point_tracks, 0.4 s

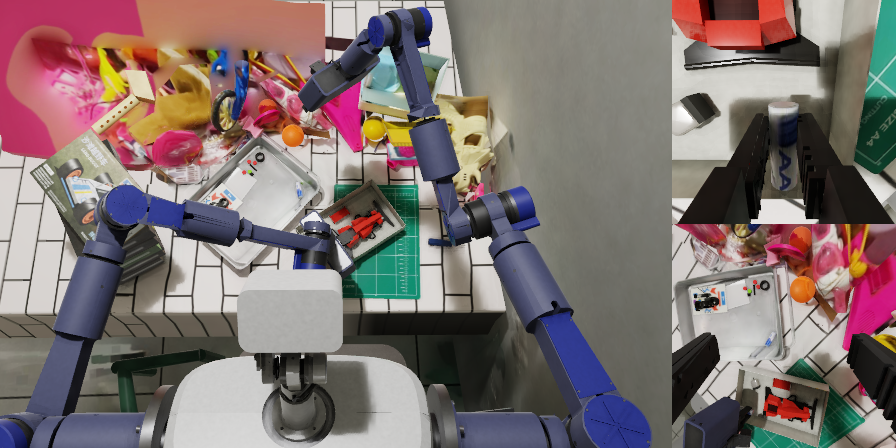R -34 -263 1135, -38 18 91, 72 -56 41, 66. L -6 71 1302, 11 22 97, 57 79 -24, 13. Camera 1317, 0 -29 -96
0: (341.6, 74.5, 1.026)
1: (304.5, 108.7, 1.117)
2: (334.3, 89.6, 1.152)
10: (327.5, 244.2, 1.186)
11: (337.5, 258.9, 1.298)
12: (329.8, 248.0, 1.306)

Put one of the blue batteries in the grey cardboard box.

0: (341.7, 74.4, 1.026)
1: (304.5, 108.7, 1.117)
2: (334.3, 89.5, 1.152)
10: (328.3, 246.8, 1.207)
11: (336.9, 258.9, 1.321)
12: (332.3, 252.3, 1.326)
